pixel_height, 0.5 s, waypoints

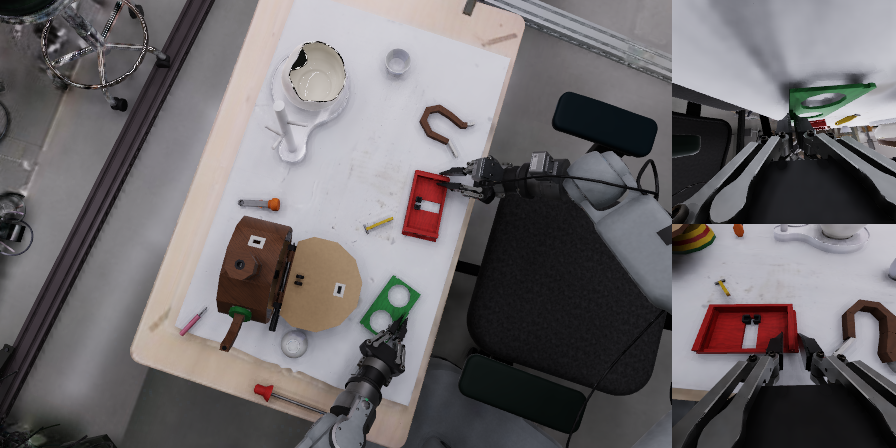R 232 1018 234, -72 67 17, 23 0 97, 23. L 143 1017 -57, 48 58 66, -81 -1 59, 5. Camera 1037, 1 99 13, 100 -1 0

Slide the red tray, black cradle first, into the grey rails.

R440179016500500501477 L403320015500500500495
